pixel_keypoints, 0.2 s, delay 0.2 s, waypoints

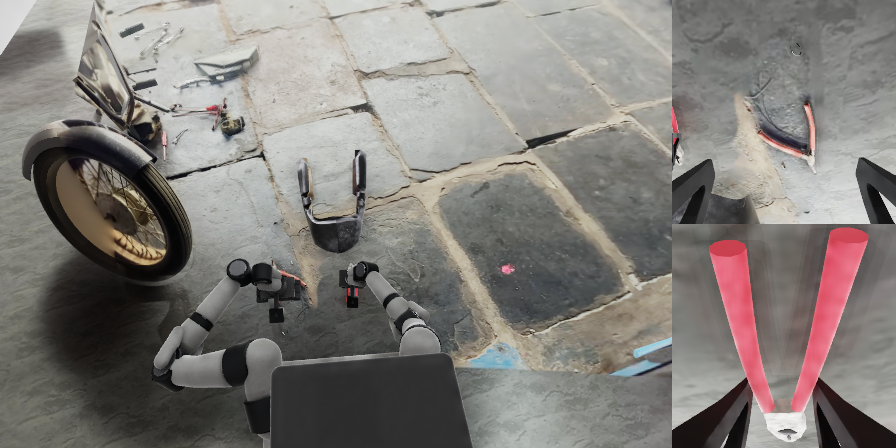R 65 231 1548, 3 29 96, -100 -1 3, 37. L -177 240 1255, 2 52 85, -100 6 -1, 89. Camera 1461, -1 -54 -84

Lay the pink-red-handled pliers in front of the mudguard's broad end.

R516579509519585509511585508 L439589501
